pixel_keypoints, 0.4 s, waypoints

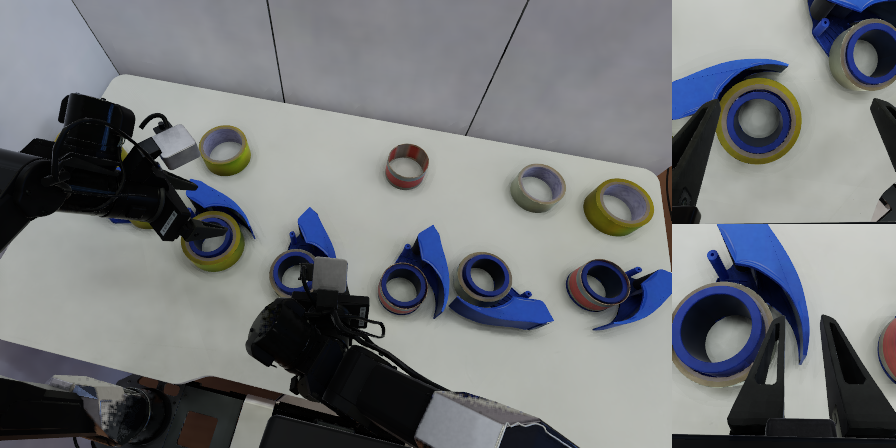R -5 83 624, 6 -53 84, 100 7 -3, 23. L -193 -24 584, 52 9 85, 60 67 -43, 96. Camera 690, 0 -42 -91

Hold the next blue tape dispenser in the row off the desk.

R491668500485578500510581500 L286461479381545466367434465
